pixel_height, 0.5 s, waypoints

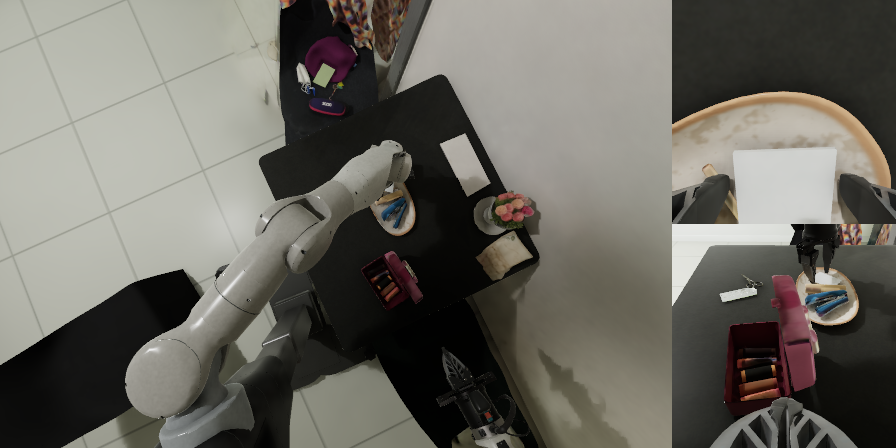R 283 735 -278, -37 50 78, 91 0 43, 0. L 154 912 207, 9 99 8, 25 -10 96, 59. Camera 940, 1 100 7, 100 -1 0

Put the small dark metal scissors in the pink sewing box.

R444353206500500500500 L381180048500500500497
